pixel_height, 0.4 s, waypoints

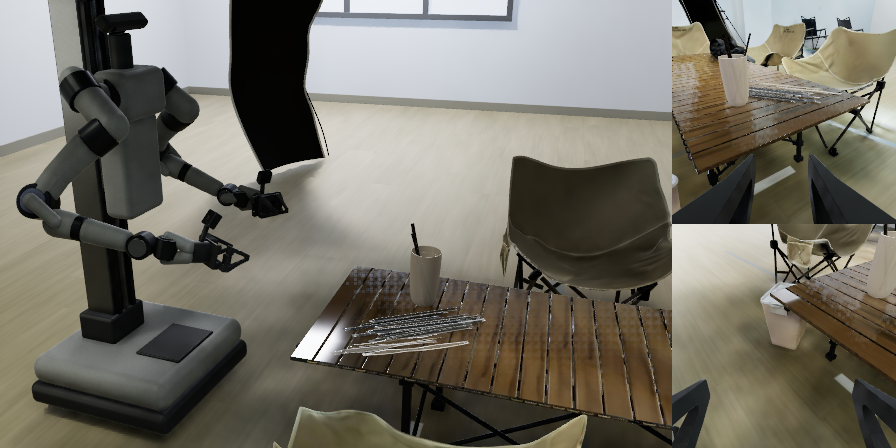R -262 716 1743, 79 25 57, 59 -1 -81, 89. L -169 710 2065, 60 -1 -80, -80 0 -60, 34. Base. Camera 875, 0 34 94, 100 0 0

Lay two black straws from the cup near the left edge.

R237252159 L281211165500500500499 B520502500
